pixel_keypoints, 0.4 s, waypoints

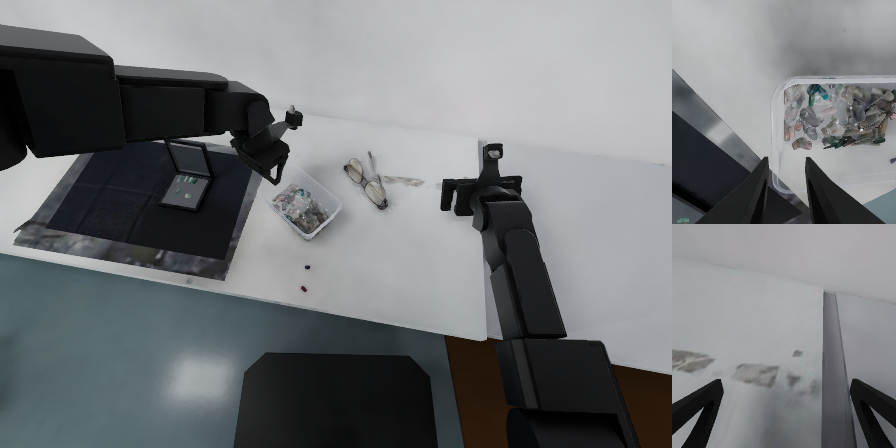R 289 -87 642, 9 -46 88, 99 -3 -12, 99. L -136 -100 626, 8 55 83, 74 53 -42, 28. Base. Camera 580, 2 -47 -88

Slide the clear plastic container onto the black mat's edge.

R654474500605442500662438500 L419359504444437502427418506 B500500499
